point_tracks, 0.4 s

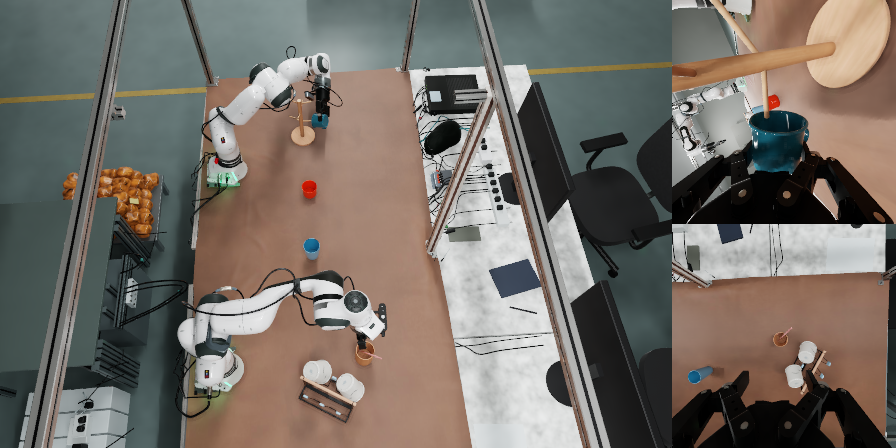R 94 387 1802, 11 44 89, 5 90 -44, 89. L -69 -539 2655, 0 100 -1, 36 0 93, 72. Camera 2271, 0 -46 -89
0: (359.9, 322.8, 1.695)
1: (361.1, 316.6, 1.826)
2: (363.2, 346.7, 1.778)
10: (322.9, 99.6, 2.656)
11: (326.3, 123.9, 2.698)
12: (319.5, 120.5, 2.612)

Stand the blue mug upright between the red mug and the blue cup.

10: (325.9, 99.3, 2.656)
11: (327.9, 122.8, 2.675)
12: (324.2, 120.5, 2.627)
